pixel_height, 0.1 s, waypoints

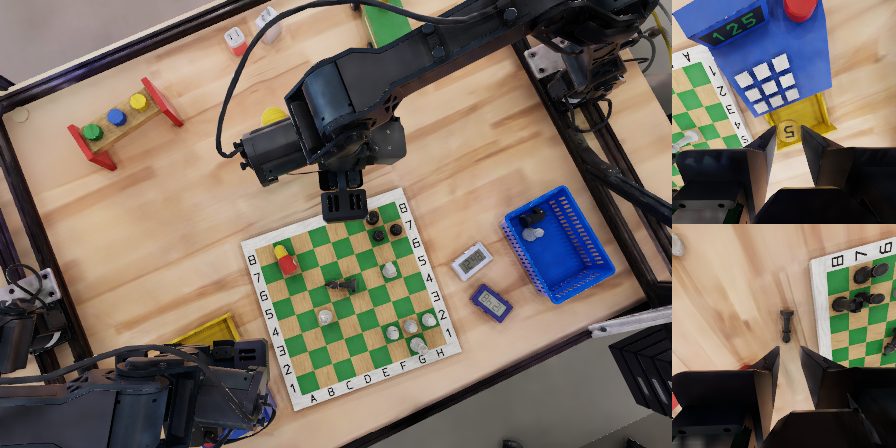R 1 630 159, 0 100 0, 10 0 -100, 22. L -180 629 -117, 0 100 0, -100 0 -7, 27. Camera 704, 0 99 11, 100 0 0

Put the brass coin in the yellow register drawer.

R337166073500500501501 L207354072500499500487
